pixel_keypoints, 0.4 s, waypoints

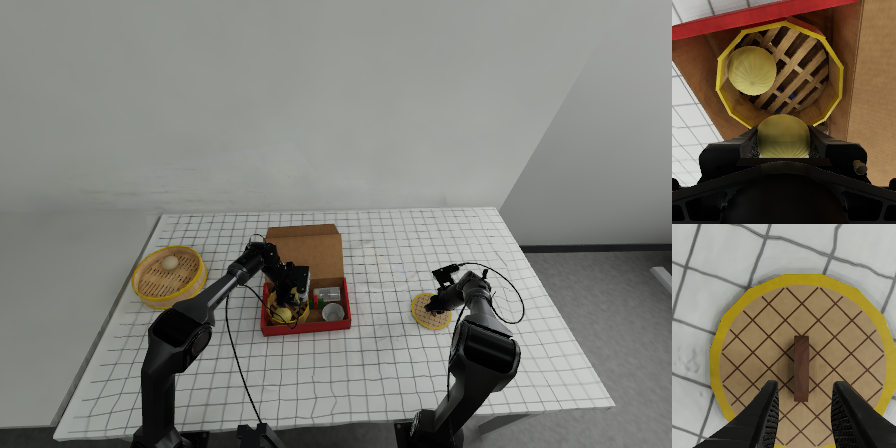R 319 259 936, -13 47 87, 93 -26 27, 27. L -123 221 906, 31 67 68, 8 -73 68, 45. Camera 910, 2 -68 -73

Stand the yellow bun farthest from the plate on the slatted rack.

R618607500593626499607617501 L445586522463603518461627526
